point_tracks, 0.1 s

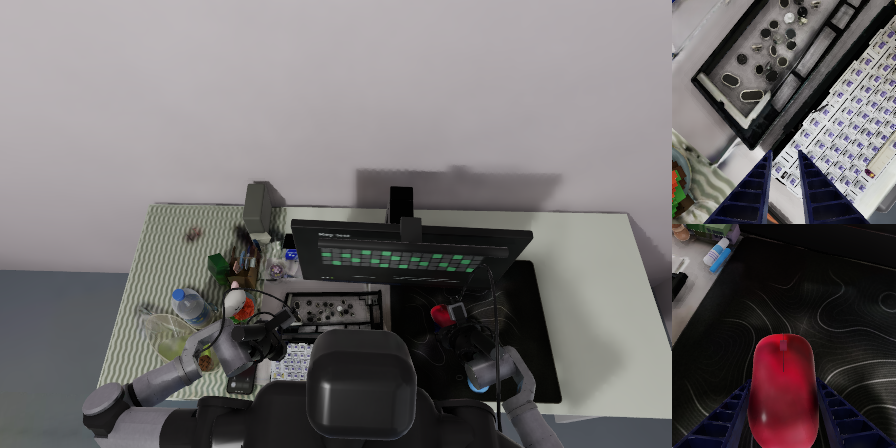R 331 292 1303, -20 -23 95, 95 -28 13, 61. L -150 332 1250, 38 16 91, 63 68 -38, 27. Camera 1339, -2 -48 -88
0: (465.0, 340.2, 1.188)
1: (433.4, 325.2, 1.298)
2: (458.1, 316.7, 1.308)
10: (261.8, 342.7, 1.141)
11: (289.0, 345.2, 1.241)
12: (279.5, 332.4, 1.259)

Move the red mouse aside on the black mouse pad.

0: (465.5, 344.5, 1.183)
1: (436.2, 328.4, 1.292)
2: (454.4, 321.5, 1.301)
10: (261.8, 342.7, 1.141)
11: (288.9, 345.1, 1.241)
12: (279.5, 332.5, 1.259)
